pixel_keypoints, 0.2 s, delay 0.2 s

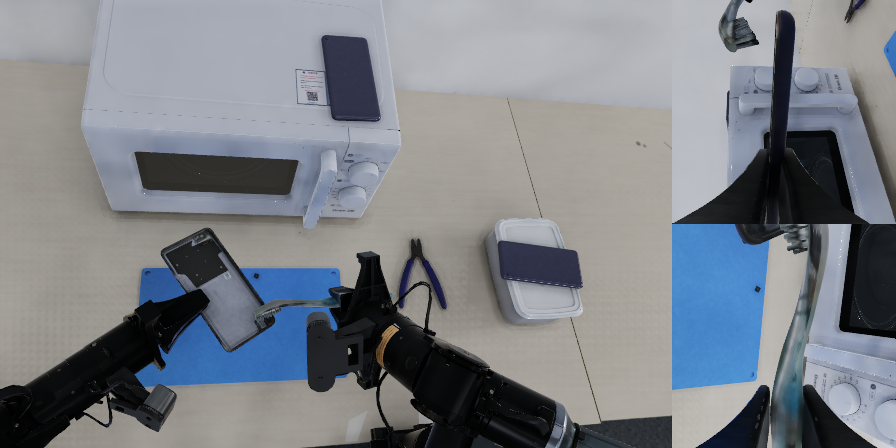R 5 99 680, -45 -21 87, -1 -97 -24, 16. L -170 97 652, 69 -48 54, -31 48 82, 6. Camera 867, 21 -42 -88

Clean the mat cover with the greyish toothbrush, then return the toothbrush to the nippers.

R561646410505604421505580426 L272707500364625494362610506
